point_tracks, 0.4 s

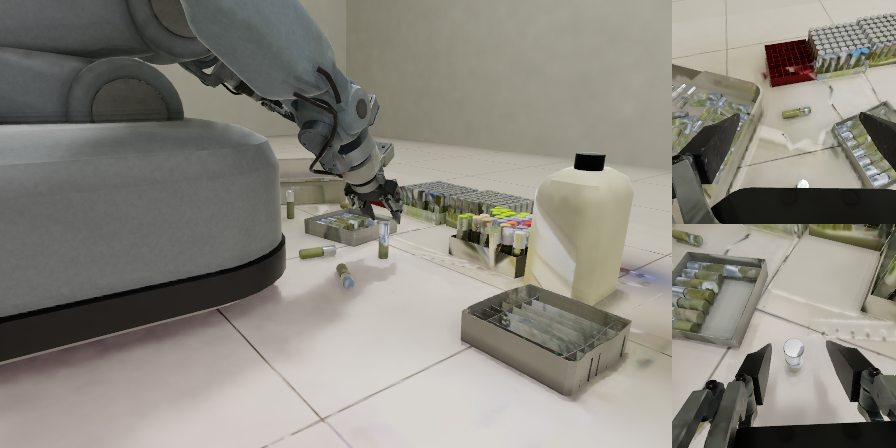R 93 -11 860, 34 50 80, 88 13 -46, 50. L -79 -250 1134, 74 47 48, 40 27 -88, 101. Camera 310, 0 -96 -28
0: (367.3, 182.0, 0.764)
1: (368.4, 216.1, 0.876)
2: (403.0, 220.7, 0.844)
10: (265.2, 94.7, 1.076)
11: (313.0, 126.0, 1.080)
12: (296.4, 122.1, 1.187)

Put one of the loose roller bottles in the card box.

0: (366.6, 195.7, 0.771)
1: (367.6, 228.0, 0.883)
2: (401.8, 233.0, 0.851)
